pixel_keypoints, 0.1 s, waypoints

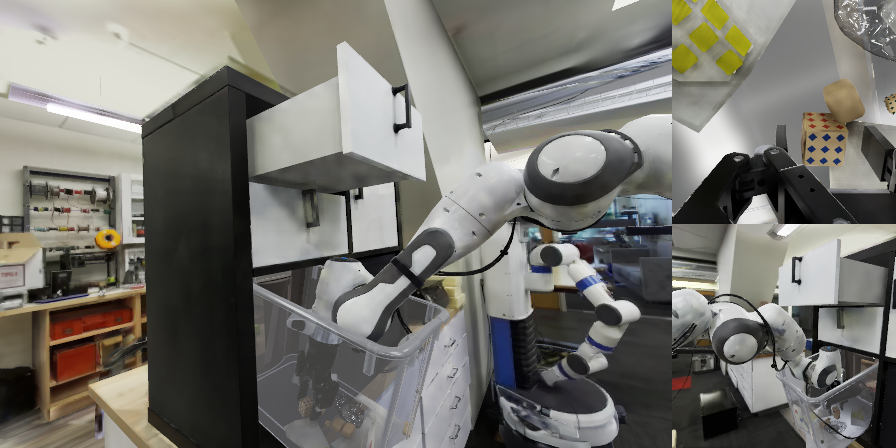R -63 411 622, -24 97 5, 56 18 -81, 58. Camera 398, -6 -100 5

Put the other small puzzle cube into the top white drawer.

R485696499464752505481792496
